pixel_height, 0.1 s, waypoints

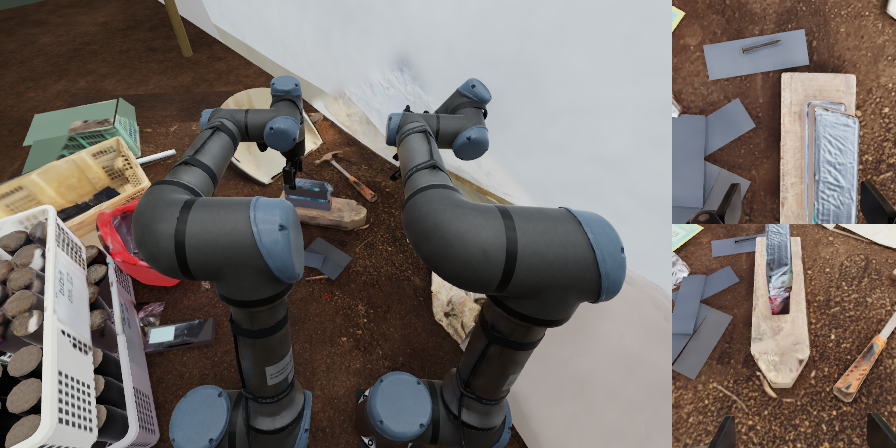R 171 671 735, -49 86 11, 21 0 98, 88. L -128 723 745, -2 100 0, 18 1 98, 82. Camera 919, 0 79 62, 100 0 0

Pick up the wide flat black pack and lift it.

R393169249500500499500 L273199203501493504505
